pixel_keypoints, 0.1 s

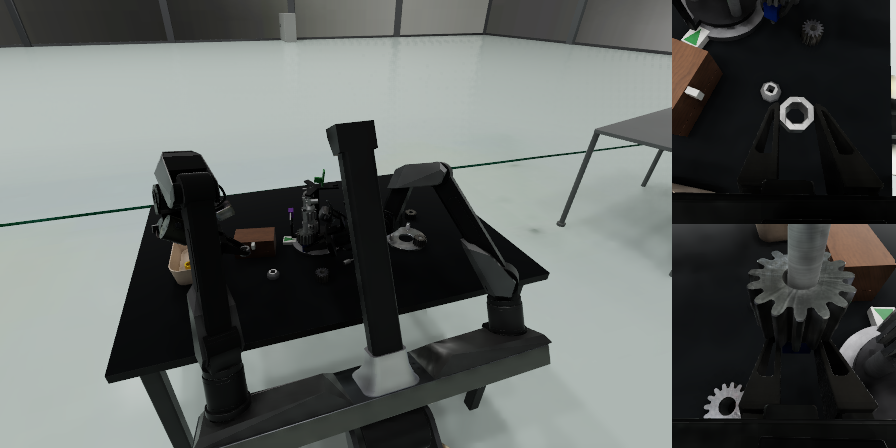R -84 64 1037, -95 27 15, -3 -54 84, 22. L -242 65 916, 75 30 59, 44 43 -78, 26. Camera 680, 0 -85 -53

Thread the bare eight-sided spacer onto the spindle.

R510516500471536509472529491 L378487495423514503420504493
